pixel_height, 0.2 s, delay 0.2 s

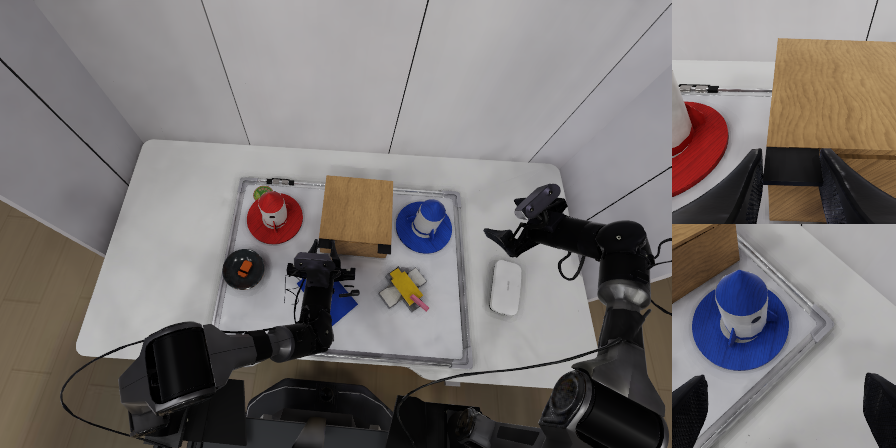R 354 664 306, -38 74 55, 74 -12 66, 85. L -14 765 282, 9 34 94, 100 -4 -8, 30. Camera 876, 1 92 40, 100 -1 0

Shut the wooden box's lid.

R506218212500500500501 L324247107500501504495
